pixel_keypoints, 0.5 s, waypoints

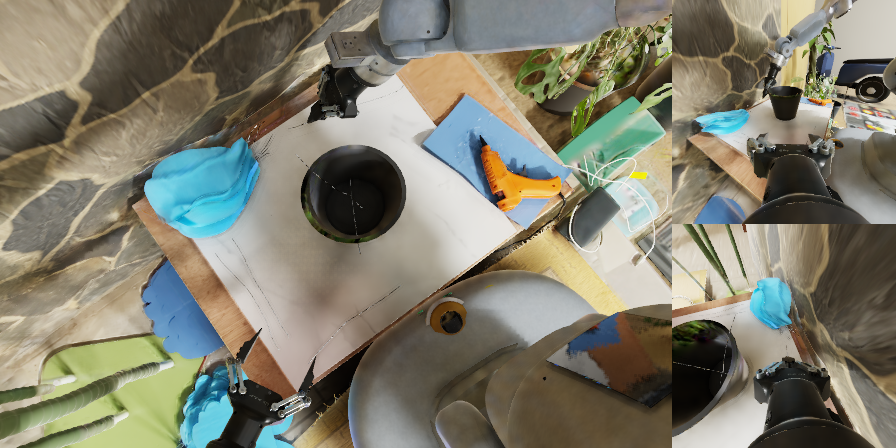R -44 -180 993, -50 30 81, -30 -94 16, 0. L -74 185 886, 40 -74 55, 90 43 -8, 93. Camera 1008, 0 -16 -99

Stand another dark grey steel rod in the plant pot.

R523316311449347290449332289 L416784500486703500419653500
